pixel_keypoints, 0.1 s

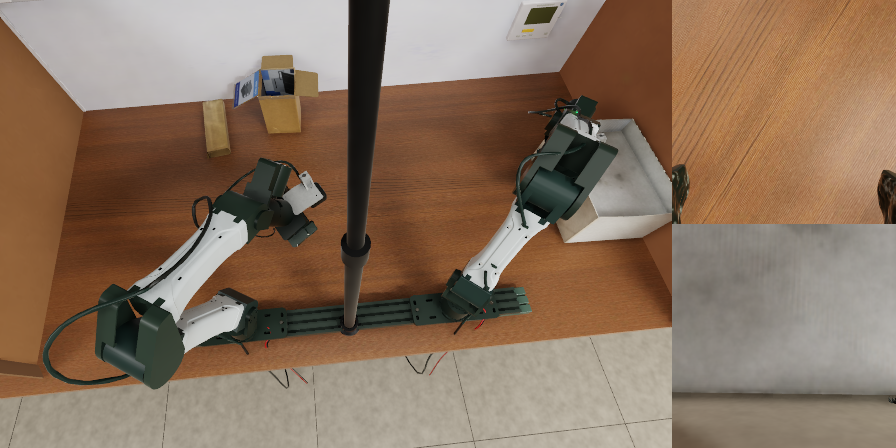R 587 -119 941, 50 38 78, 7 88 -47, 93. L -83 -23 844, 35 0 94, 58 79 -22, 93. Camera 890, -2 -46 -89

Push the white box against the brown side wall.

R726393496719401497735457495 L439483500479516499451456501
